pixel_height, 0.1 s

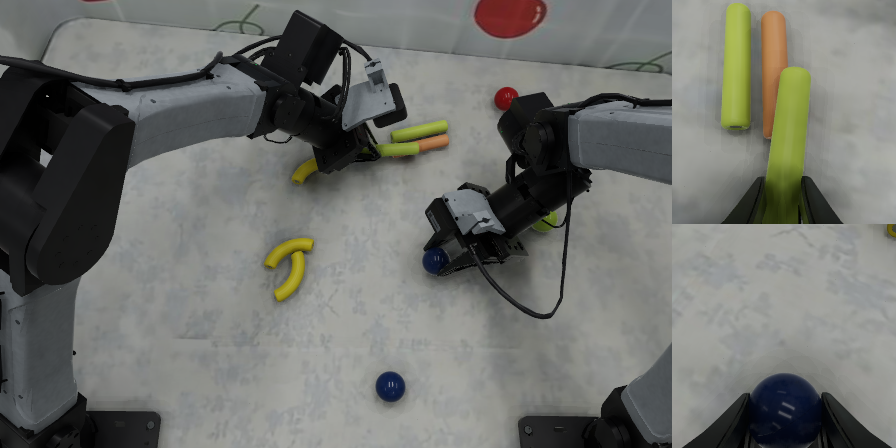R 130 644 241, -67 67 -30, -40 2 92, 34. L 44 642 402, 65 75 12, 23 -4 -97, 18. Camera 678, 0 91 41, 100 1 0

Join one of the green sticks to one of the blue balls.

R441258034500500500489 L365168056504512495487
